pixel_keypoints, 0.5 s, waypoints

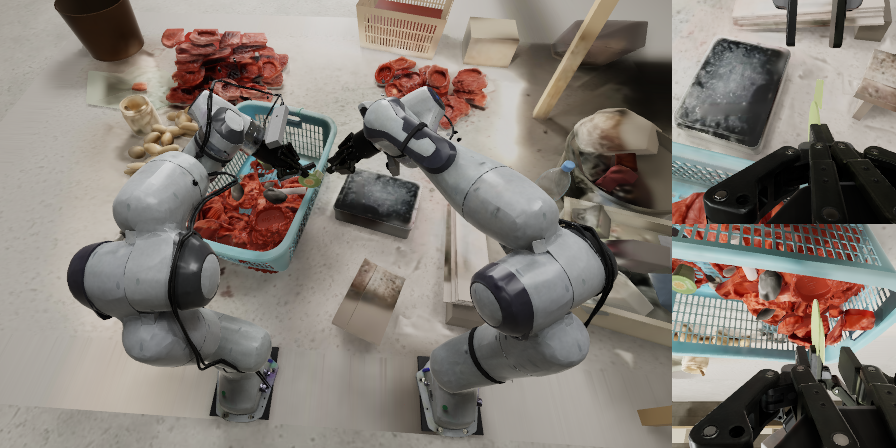R -12 -167 1010, -69 32 65, -11 84 -54, 30. L -92 -148 1040, 71 41 57, -6 84 -53, 1. Camera 1167, -1 -53 -85

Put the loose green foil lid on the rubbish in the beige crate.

R527385499497405497495422501 L436393497468427500469423495
